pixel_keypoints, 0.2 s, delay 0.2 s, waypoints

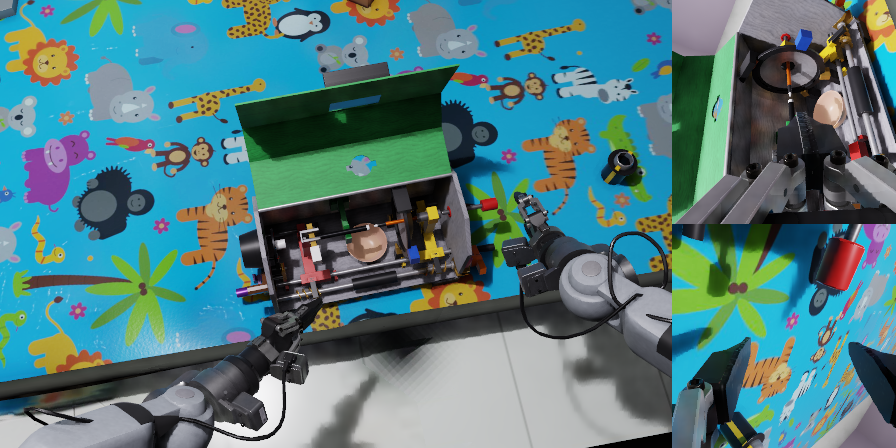R 339 -26 1342, -10 -43 90, -40 -81 -43, 67. L -30 129 1195, 61 -52 60, 12 80 58, 0. Camera 1605, 0 -36 -93

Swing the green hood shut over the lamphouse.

R717515512707503511689442513 L431644476482583478480570478
